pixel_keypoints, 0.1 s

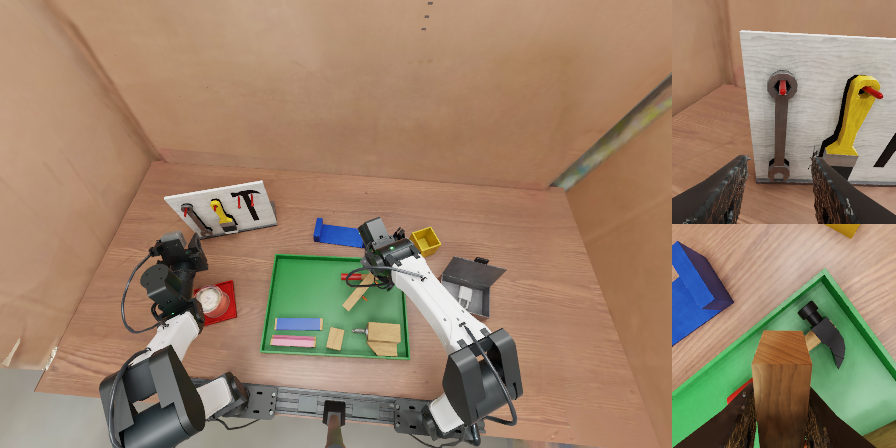R 125 122 809, 7 22 97, 76 63 -19, 25. L -403 42 775, -21 -75 63, 98 -18 10, 43. Camera 881, 1 -48 -87

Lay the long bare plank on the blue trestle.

R542545488536543488542547496 L347580500367520501339526500
